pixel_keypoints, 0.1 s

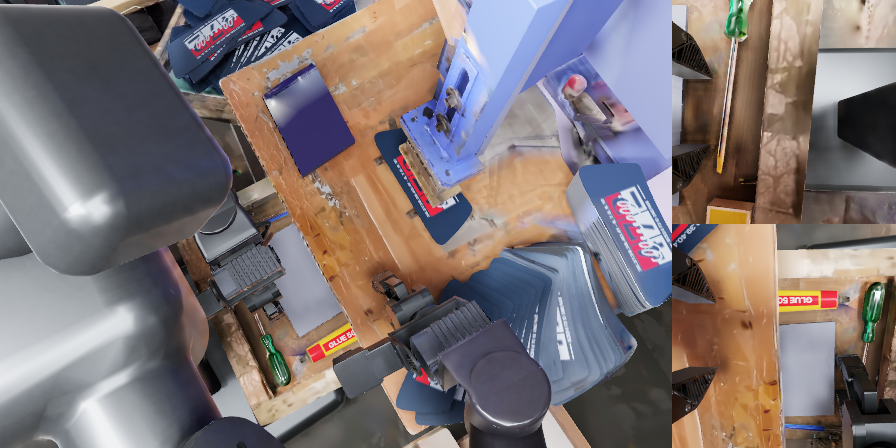R 82 121 901, -17 -5 98, -44 -89 -12, 58. L -127 124 1052, 0 23 97, -52 -83 19, 59. Camera 957, 0 -24 -97

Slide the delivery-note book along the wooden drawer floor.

R577643500565654500542583500 L422592504420579503440631503
